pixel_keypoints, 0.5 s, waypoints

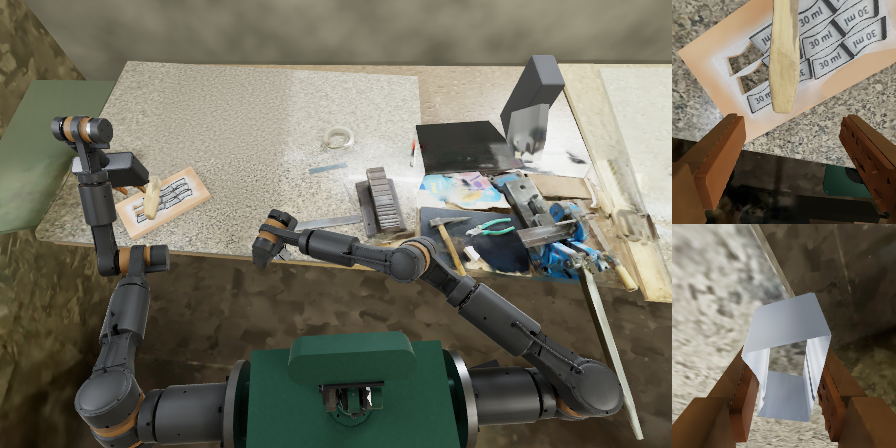R -188 81 1073, -22 34 92, -54 74 -40, 21. L -561 -94 1014, 0 37 93, 100 -9 4, 44. Camera 996, 0 -48 -88

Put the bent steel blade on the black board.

R437513463438526466431539468 L274417500313448500285451500
